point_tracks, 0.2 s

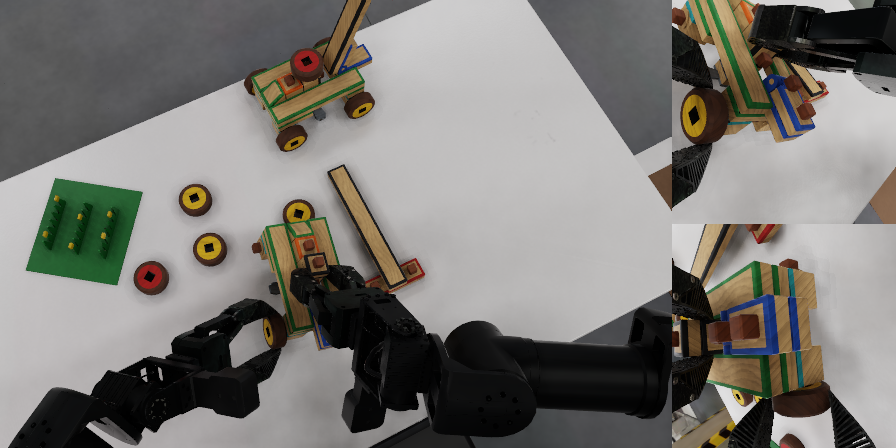R -32 65 929, -42 -36 83, -90 6 -42, 31. L -89 154 939, 58 -18 80, 9 98 16, 51. Camera 1004, 0 -31 -95
0: (349.7, 309.3, 0.829)
1: (329.6, 268.0, 0.940)
2: (296.5, 271.2, 0.918)
10: (214.0, 359.3, 0.843)
11: (276.9, 354.2, 0.944)
12: (271.6, 306.7, 0.933)

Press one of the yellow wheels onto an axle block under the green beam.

0: (347.6, 311.2, 0.825)
1: (316.1, 270.9, 0.929)
2: (303.3, 272.3, 0.920)
10: (205.1, 352.8, 0.830)
11: (265.2, 339.7, 0.932)
12: (264.3, 318.8, 0.928)
